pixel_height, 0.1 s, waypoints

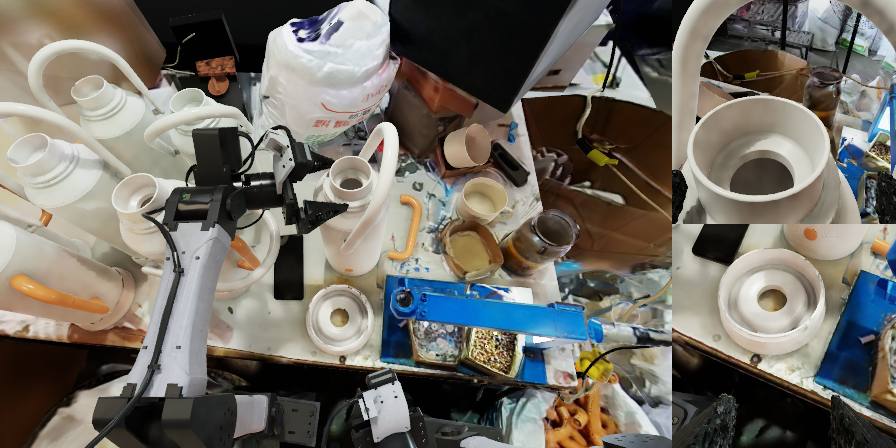R 29 588 -24, -21 71 68, 96 0 29, 47. L -29 438 286, 95 24 22, 24 -4 -97, 93. Camera 781, -5 90 44, 100 6 0

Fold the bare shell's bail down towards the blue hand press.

R375392192500501500501 L341178342505496501501
